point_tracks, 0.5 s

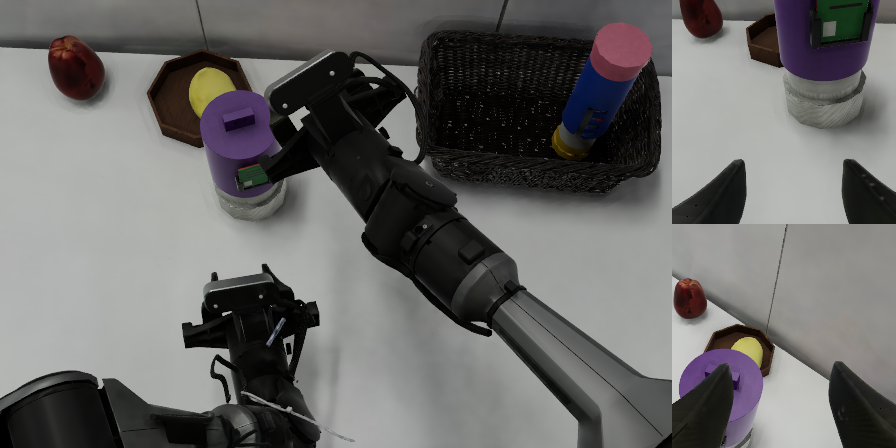R -33 -127 777, -42 -57 70, 83 -56 4, 53. L -105 63 913, -23 -62 75, 97 -15 17, 49. Camera 951, 0 -41 -91
0: (356.3, 155.4, 0.693)
1: (269.1, 111.6, 0.776)
2: (332.8, 69.4, 0.779)
10: (258.3, 359.8, 0.822)
11: (272.2, 275.0, 0.918)
12: (210.7, 285.1, 0.907)

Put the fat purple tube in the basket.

0: (297.4, 160.9, 0.724)
1: (230.4, 123.1, 0.817)
2: (298.8, 95.8, 0.825)
10: (259.8, 358.6, 0.819)
11: (276.0, 272.4, 0.914)
12: (213.5, 282.4, 0.904)
